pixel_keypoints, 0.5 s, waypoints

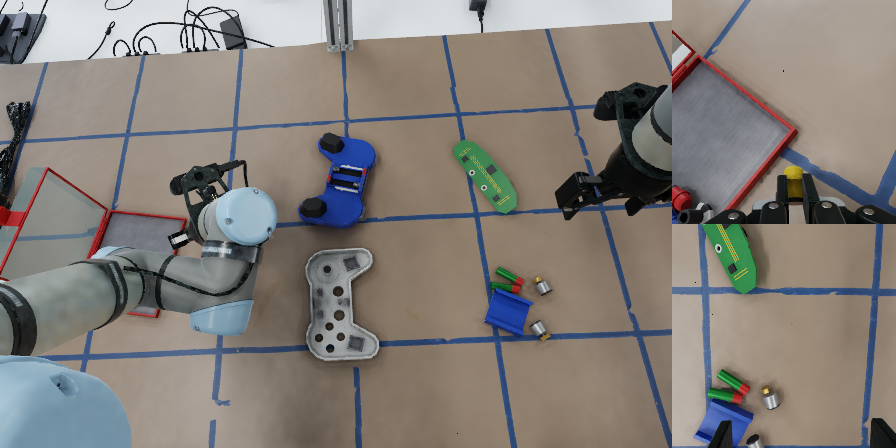R 381 -17 677, 6 41 91, 100 -6 -4, 87. L -263 13 869, -49 8 87, 79 -39 48, 13. Camera 823, -6 -41 -91

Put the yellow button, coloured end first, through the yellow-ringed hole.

R802419500721486500796479500 L445501419426531421416527430
